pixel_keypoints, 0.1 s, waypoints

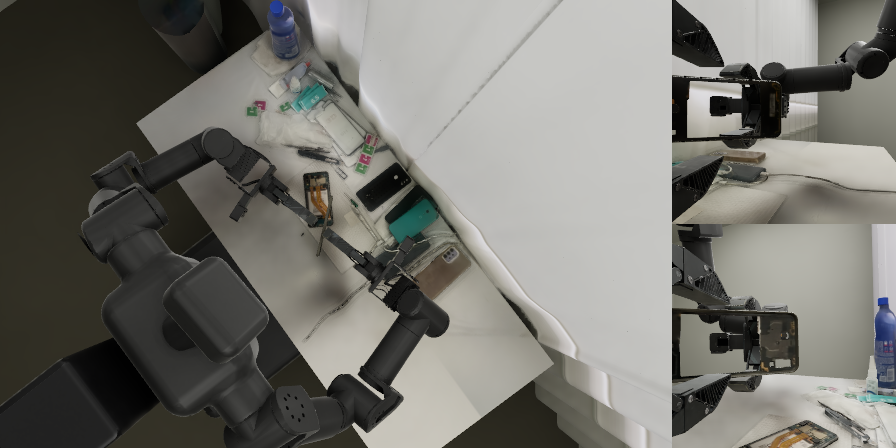R -26 21 1346, -78 -63 3, 1 5 100, 73. L -50 0 1349, 78 62 -2, -1 4 100, 92. Camera 1500, 0 -5 -100

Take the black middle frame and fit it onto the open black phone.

R526556499490511504490513496 L448461499485506496484504501
